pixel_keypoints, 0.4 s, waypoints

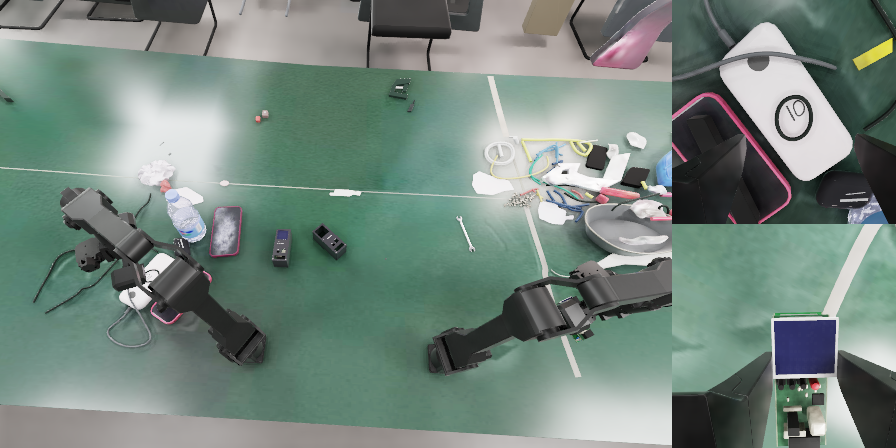R 539 192 814, -8 35 93, 92 -33 21, 32. L -485 96 870, -14 53 83, -39 -80 45, 63. Camera 921, 1 -49 -87

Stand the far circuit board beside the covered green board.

R733510601693543585709537582 L283522500298540498303579502
